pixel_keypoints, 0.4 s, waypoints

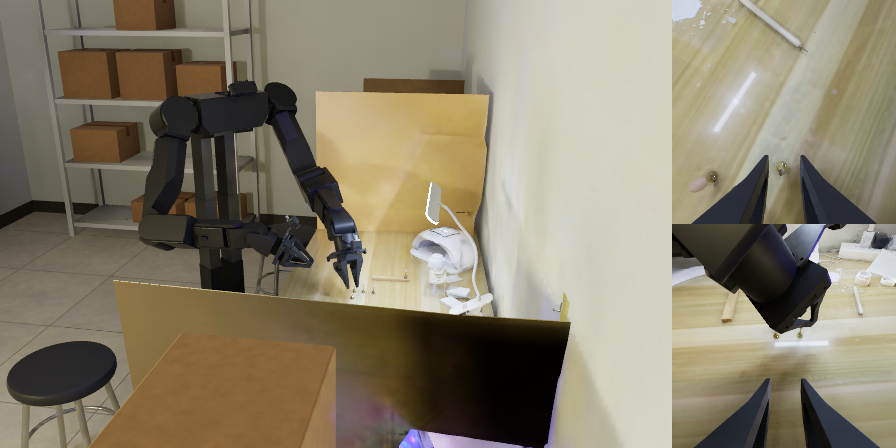R -78 109 1763, 89 46 -2, -20 34 -92, 23. L 45 167 1725, 18 95 -23, -94 10 -32, 24. Camera 797, 0 -94 -34

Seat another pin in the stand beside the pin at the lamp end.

R436528500475551502471562498 L508536504508599505524595507
